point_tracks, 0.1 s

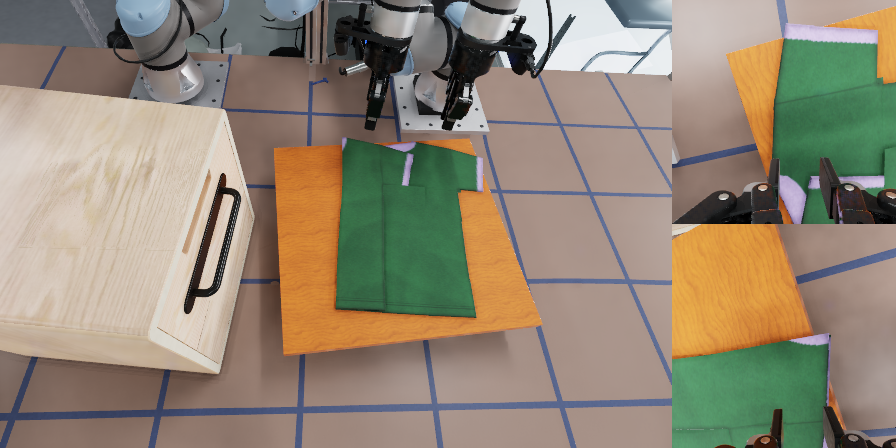R 72 -215 726, -12 66 74, 16 -73 67, 31. L 232 -217 731, -8 61 79, -14 77 -62, 31. Camera 713, 6 -48 -87
0: (383.8, 61.7, 0.637)
1: (369.7, 126.5, 0.709)
2: (372.0, 113.5, 0.743)
10: (469.5, 63.6, 0.636)
11: (448.4, 127.1, 0.715)
12: (447.1, 112.6, 0.746)

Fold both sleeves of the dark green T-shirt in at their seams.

0: (389.6, 87.0, 0.599)
1: (370.3, 145.1, 0.690)
2: (383.1, 130.6, 0.713)
10: (489.2, 82.6, 0.620)
11: (458.5, 139.7, 0.712)
12: (468.5, 125.6, 0.735)
